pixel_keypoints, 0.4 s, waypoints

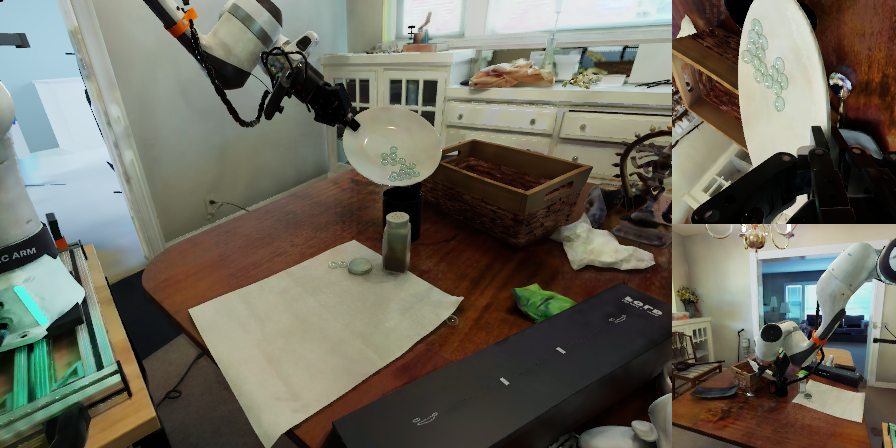R 39 -223 802, 76 62 19, -40 22 89, 8. Camera 382, -6 -89 -46

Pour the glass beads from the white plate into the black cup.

R473293473516347485511353478
